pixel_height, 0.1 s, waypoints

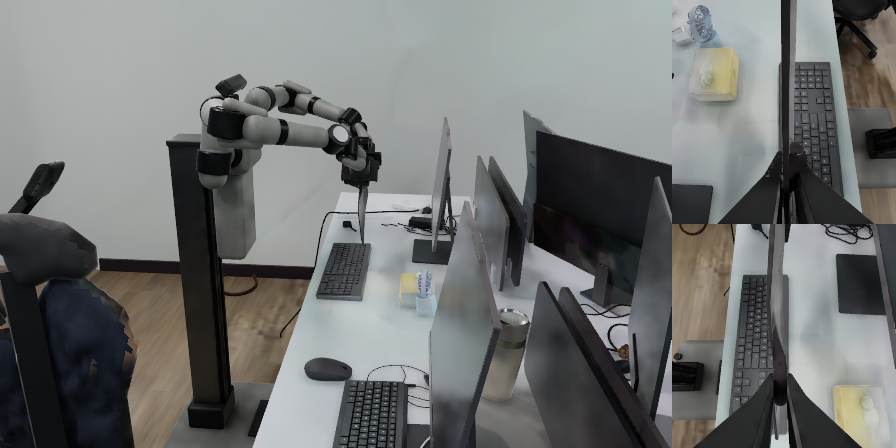R 73 492 1683, 8 71 70, 99 0 -11, 9. L 93 529 1857, -7 71 -70, -99 1 11, 7. Camera 822, 0 34 94, 100 0 0

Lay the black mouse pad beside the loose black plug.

R361185331501500499532 L365181294500500500493
